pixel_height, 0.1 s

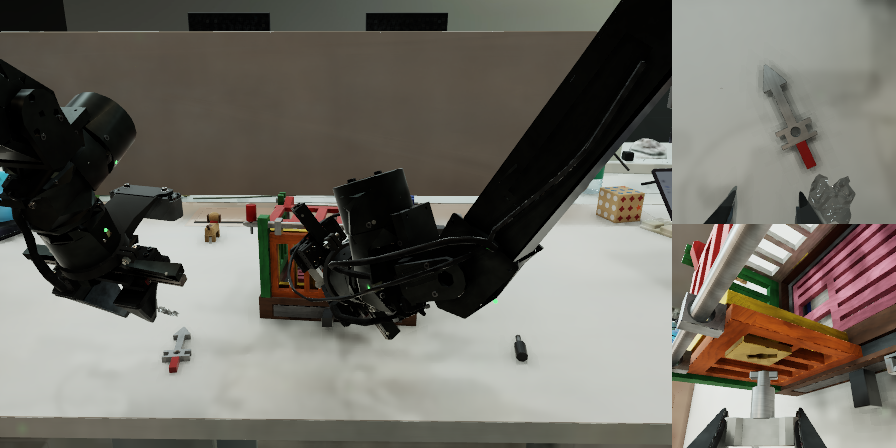R -21 258 590, -39 35 85, 57 82 -8, 34. L -204 270 517, 15 88 45, 95 1 -32, 30. Camera 343, 0 32 95, 100 0 0

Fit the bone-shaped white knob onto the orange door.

R319268088504503500466 L136312072500500500501
